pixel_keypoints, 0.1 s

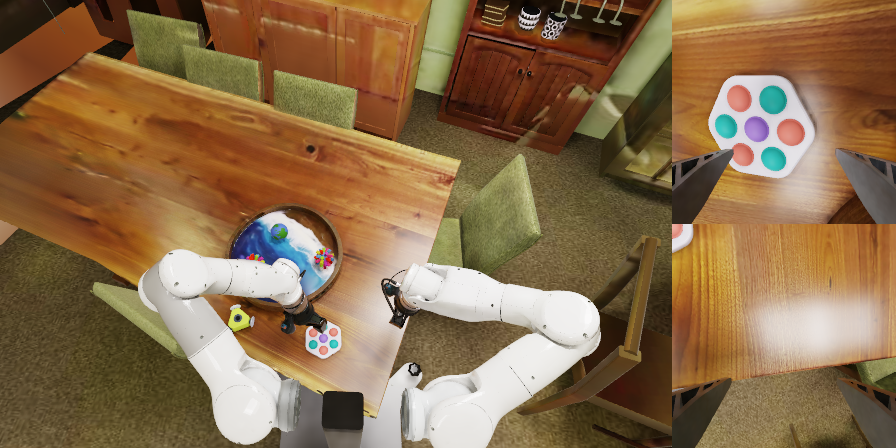R 203 265 1241, -4 39 92, 48 -80 36, 81. L -81 327 1281, 23 63 74, -85 -25 47, 81. Camera 1319, 0 -54 -84

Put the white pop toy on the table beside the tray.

L464622492462640495489659491
